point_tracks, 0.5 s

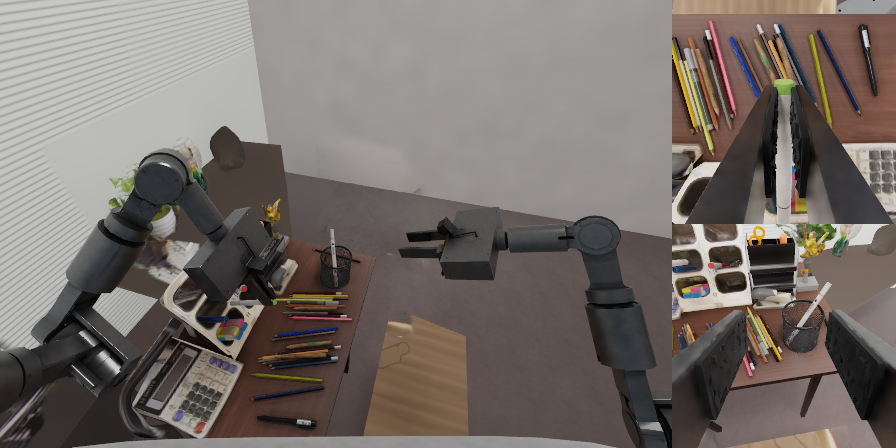R 160 45 694, -80 8 60, 45 -59 68, 45. L -143 153 663, 39 77 51, -30 62 -72, 6. Base. Camera 746, 0 -76 -65
0: (467.3, 242.0, 0.623)
1: (405.1, 254.4, 0.673)
2: (413.9, 235.5, 0.716)
10: (235.2, 256.0, 0.602)
11: (263.9, 302.8, 0.653)
12: (269.7, 292.8, 0.672)
base: (0.000, 0.000, 0.000)

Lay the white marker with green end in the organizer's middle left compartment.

0: (467.3, 241.9, 0.623)
1: (405.2, 254.2, 0.673)
2: (413.9, 235.5, 0.716)
10: (228.1, 255.0, 0.605)
11: (258.7, 300.8, 0.656)
12: (263.6, 292.7, 0.672)
base: (0.000, 0.000, 0.001)
